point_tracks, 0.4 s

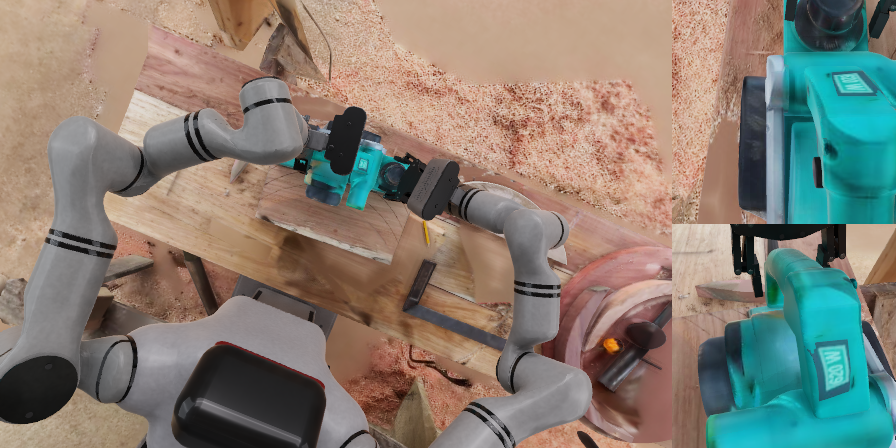R 119 -102 784, -52 -34 78, 46 -88 -8, 63. L -50 -144 746, 8 -7 99, -27 96 8, 55. Camera 920, 0 9 -100
0: (435.6, 191.0, 0.691)
1: (383.9, 192.9, 0.787)
2: (402.9, 156.9, 0.781)
10: (300.1, 142.1, 0.626)
11: (305.5, 169.7, 0.749)
12: (315.5, 132.4, 0.743)

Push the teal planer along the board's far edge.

0: (432.4, 190.4, 0.693)
1: (386.0, 183.8, 0.789)
2: (396.0, 165.1, 0.785)
10: (297.2, 141.4, 0.628)
11: (305.3, 159.0, 0.749)
12: (309.8, 141.4, 0.746)
